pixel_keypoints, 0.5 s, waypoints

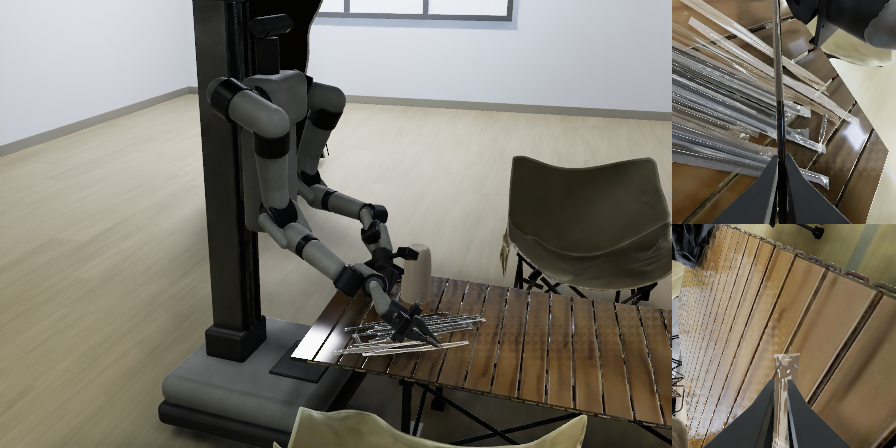R 229 273 1650, 82 56 -13, -56 83 4, 7. L 125 186 1834, 1 80 -60, -72 -41 -56, 4. Base. Camera 875, 0 -94 -34

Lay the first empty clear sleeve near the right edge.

R557630491602669488597681487 L544555506543612508547615506
